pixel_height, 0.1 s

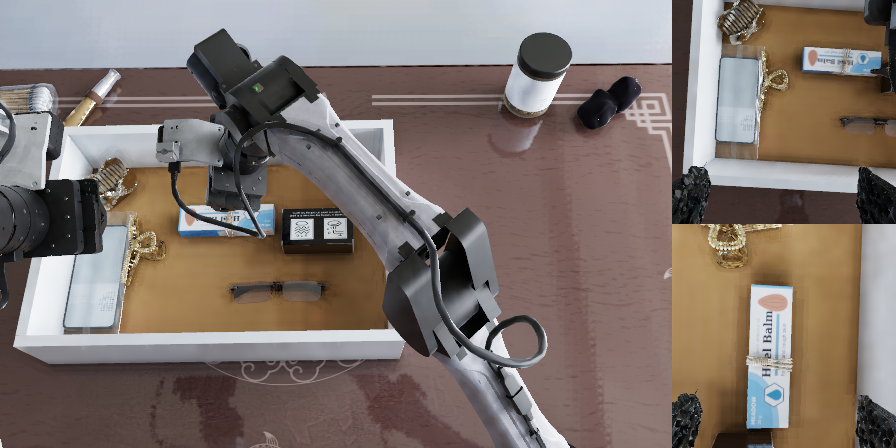R -167 715 399, -43 90 8, -3 -11 99, 76. L -286 551 264, -2 90 43, 100 -1 6, 74. Camera 860, -2 91 42, 100 2 0

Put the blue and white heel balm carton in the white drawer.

done
